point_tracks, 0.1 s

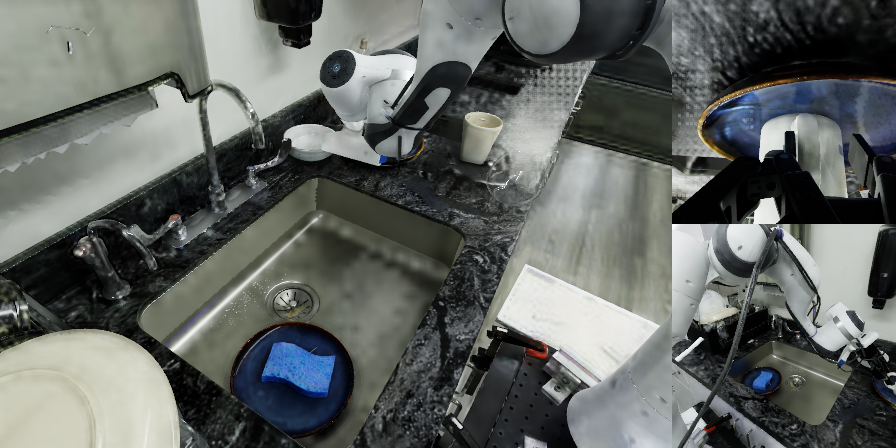R 100 -213 993, 28 13 95, -89 -34 31, 43. Camera 673, 5 -76 -65
0: (365.7, 121.3, 0.879)
1: (387.5, 142.7, 0.983)
2: (364.5, 136.0, 1.003)

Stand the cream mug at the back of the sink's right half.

0: (369.8, 100.2, 0.829)
1: (392.3, 126.0, 0.933)
2: (368.1, 119.6, 0.953)
